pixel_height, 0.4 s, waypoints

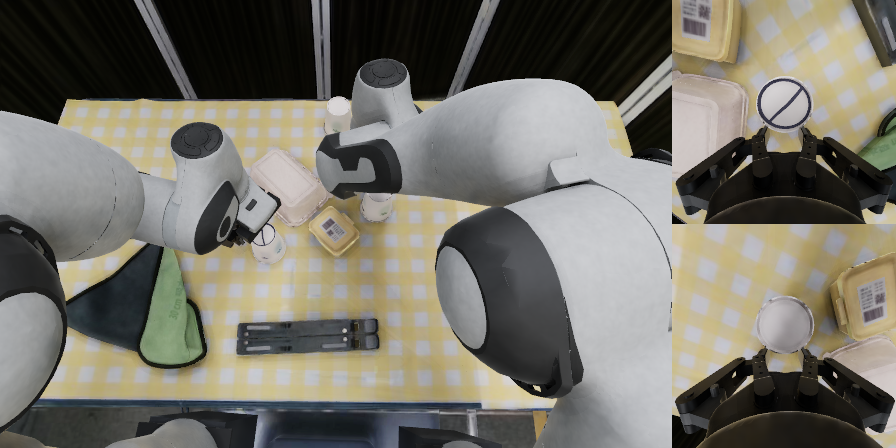R 65 804 433, 0 100 -1, -92 -1 -39, 46. L -189 803 322, 0 100 0, -56 0 -83, 46. Camera 841, -1 92 38, 100 1 0

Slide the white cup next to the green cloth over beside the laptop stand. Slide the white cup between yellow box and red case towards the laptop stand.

R372192037500500500501 L254236036500499500499
